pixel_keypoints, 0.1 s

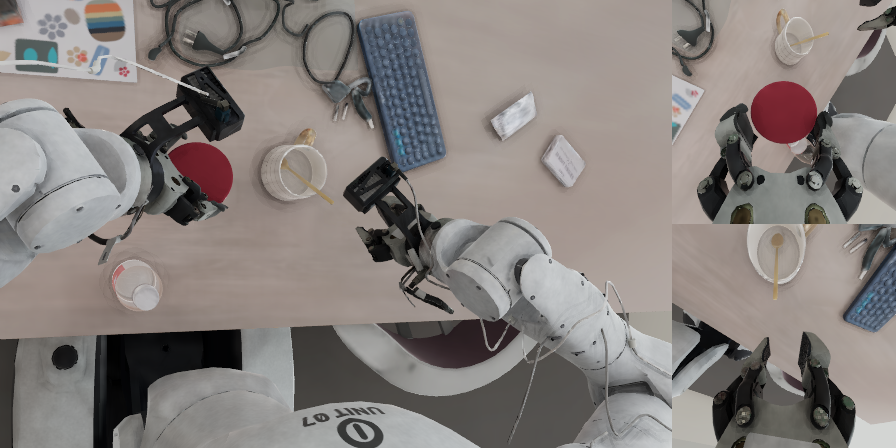R 52 -1 829, -53 -21 82, 71 -64 30, 40. L -170 -54 675, 23 -7 97, 61 78 -9, 85. Camera 877, 42 5 -91

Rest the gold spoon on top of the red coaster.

R590527500522516501548480499 L301431500374463502343401497
